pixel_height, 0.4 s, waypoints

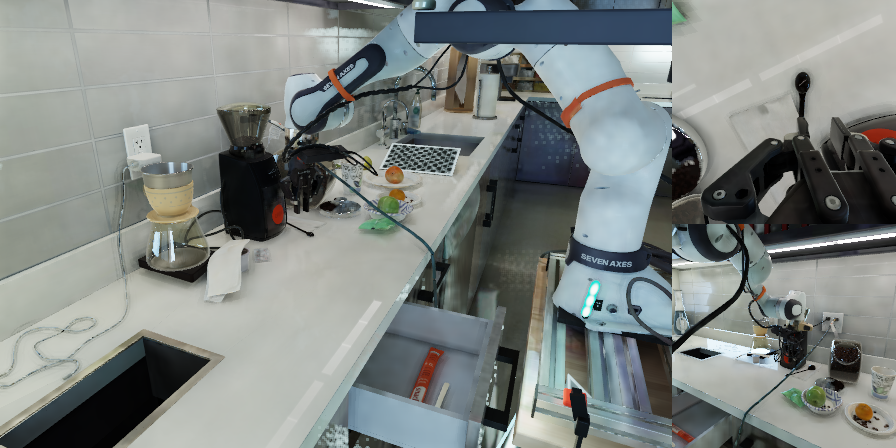R -95 417 1192, -3 100 -3, -76 -4 -64, 27. Camera 491, 0 36 93, 100 0 0

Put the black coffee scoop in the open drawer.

R304229010502499497499
